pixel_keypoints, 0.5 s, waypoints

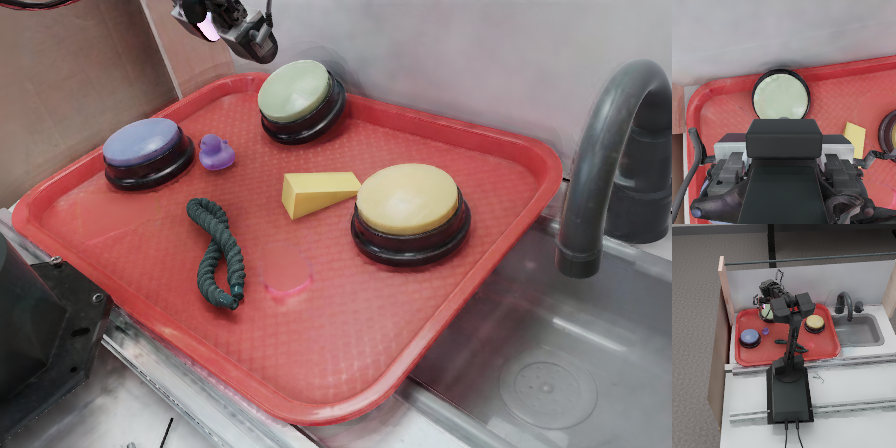R -88 -155 493, 43 49 76, 66 40 -63, 40. Camera 302, -18 -75 -63

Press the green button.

R285086489368195496411220491
